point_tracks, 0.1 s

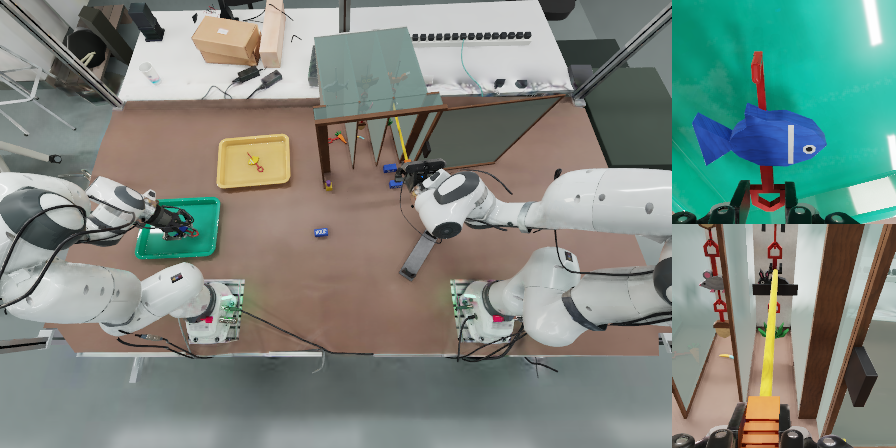R 257 -209 912, -8 -65 76, 99 -13 -1, 22. L -592 34 1047, 42 43 80, 33 -89 31, 25. Camera 1051, -2 -32 -95
0: (418.7, 183.2, 0.821)
1: (401.9, 166.2, 0.912)
2: (413.7, 164.7, 0.912)
10: (164.2, 219.1, 0.951)
11: (194.8, 227.3, 1.054)
12: (189.3, 237.2, 1.040)

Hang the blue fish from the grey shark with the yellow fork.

0: (418.6, 183.2, 0.821)
1: (405.1, 165.8, 0.912)
2: (410.6, 165.1, 0.912)
10: (161.2, 217.0, 0.955)
11: (191.6, 224.5, 1.058)
12: (190.3, 229.2, 1.052)
